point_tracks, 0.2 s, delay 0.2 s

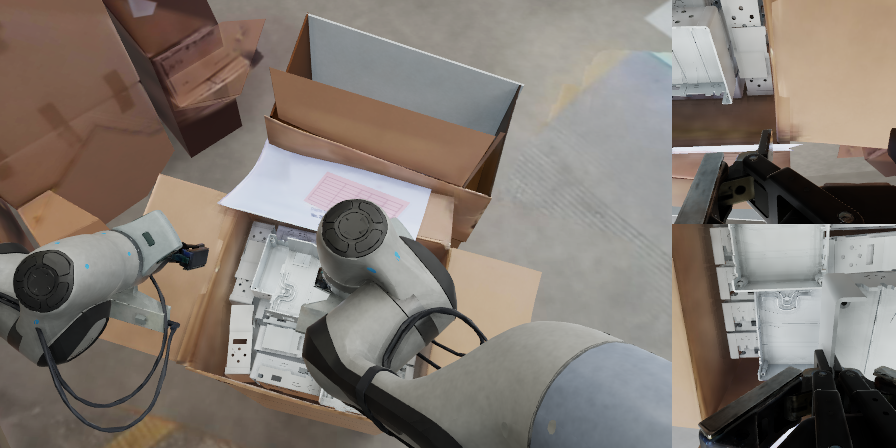R 34 122 823, 4 35 94, -97 -22 13, 3. L -285 35 883, 12 -8 99, -97 -23 10, 88. Camera 1148, 0 -42 -91
0: (355.6, 278.9, 0.711)
1: (362.6, 297.9, 0.822)
2: (349.3, 294.6, 0.825)
10: (145.4, 252.4, 0.764)
11: (151.5, 236.1, 0.888)
12: (207.0, 250.1, 0.877)

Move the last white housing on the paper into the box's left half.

0: (318.0, 312.9, 0.725)
1: (328.8, 322.4, 0.838)
2: (317.5, 319.4, 0.841)
10: (145.2, 252.5, 0.764)
11: (151.4, 236.2, 0.888)
12: (206.9, 250.2, 0.877)
